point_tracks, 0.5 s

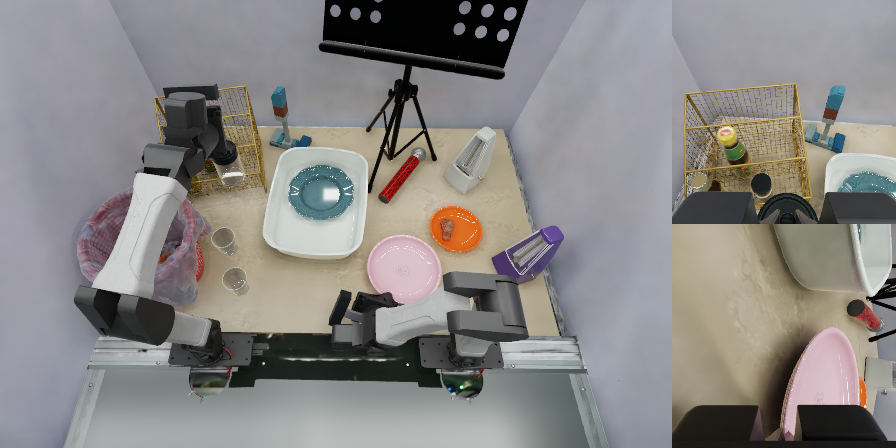R 139 188 958, 7 -44 89, 32 -84 -44, 1. L -263 -184 829, -5 -51 86, 100 -5 2, 12. Camera 954, 0 -49 -87
0: (392.4, 328.5, 0.851)
1: (387.7, 299.5, 0.963)
2: (390.8, 293.3, 0.953)
10: (205.3, 161.9, 0.726)
11: (226.2, 142.1, 0.829)
12: (212.0, 142.7, 0.828)

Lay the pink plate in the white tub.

0: (392.0, 328.1, 0.847)
1: (387.5, 298.7, 0.958)
2: (390.4, 292.9, 0.949)
10: (193.8, 120.0, 0.725)
11: (213.6, 102.7, 0.825)
12: (204.7, 103.0, 0.825)
